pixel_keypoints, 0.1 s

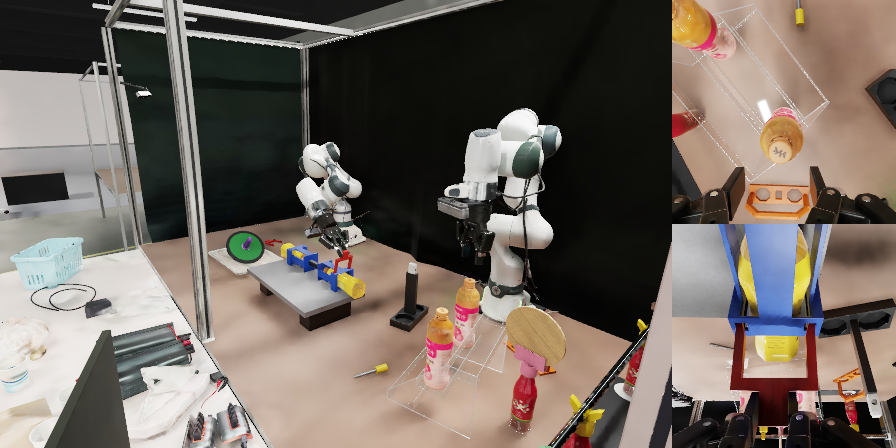R 28 106 1416, 47 78 -41, 79 -17 59, 26. L 388 96 1075, 0 96 28, -28 -27 92, 57. Camera 755, 0 -96 -28

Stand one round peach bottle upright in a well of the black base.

R492507506505544509508542499 L639490500626542503644558496
